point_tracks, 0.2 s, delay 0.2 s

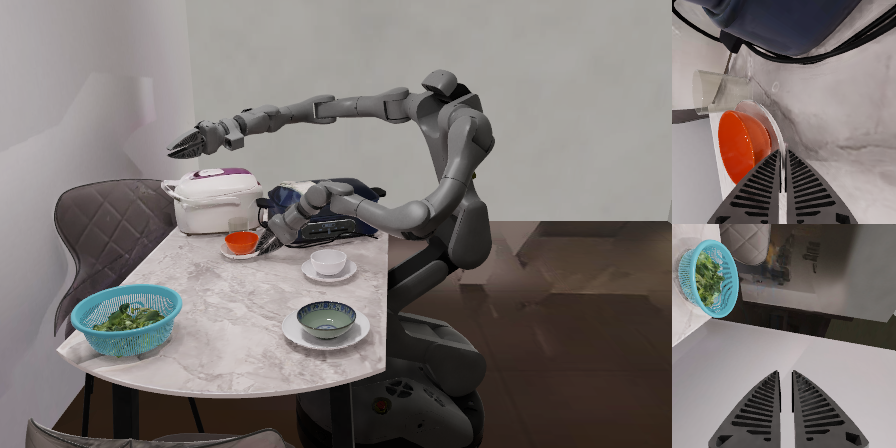R -474 -211 1743, -62 38 -68, 6 -85 -53, 15. L -256 91 2028, -64 56 52, 64 77 -3, 5. Camera 810, 0 -94 -34
0: (204.6, 139.5, 1.825)
1: (173.1, 156.9, 1.753)
2: (172.1, 145.7, 1.734)
10: (281.2, 231.3, 1.966)
11: (262.4, 254.0, 2.028)
12: (257.6, 248.2, 2.029)

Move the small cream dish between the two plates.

0: (204.6, 139.4, 1.825)
1: (173.2, 157.0, 1.753)
2: (172.1, 145.6, 1.734)
10: (281.5, 230.9, 1.967)
11: (262.2, 253.0, 2.029)
12: (258.4, 248.4, 2.030)
